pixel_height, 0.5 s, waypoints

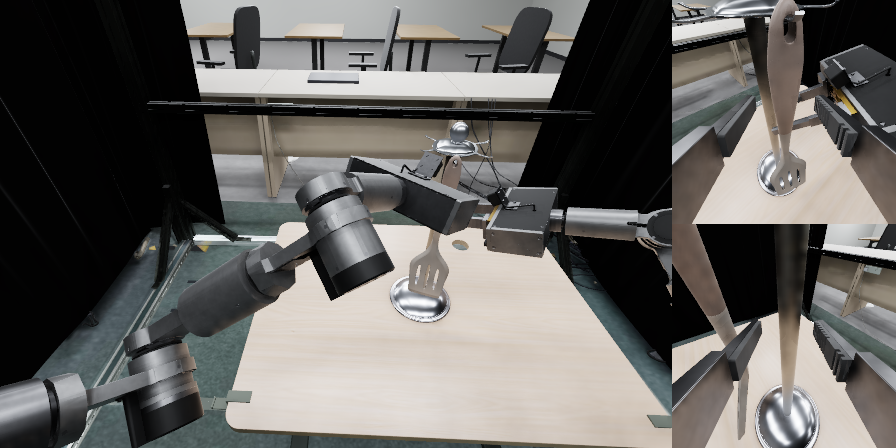R 217 362 512, -77 32 55, 59 1 81, 43. L 180 278 458, 62 39 68, 73 2 -68, 48. Base. Head 0 38. Camera 624, 0 61 80, 100 -1 0

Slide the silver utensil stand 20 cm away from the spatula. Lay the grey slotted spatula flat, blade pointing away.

R437213256500500500501 L448191338499499500499 B500500500
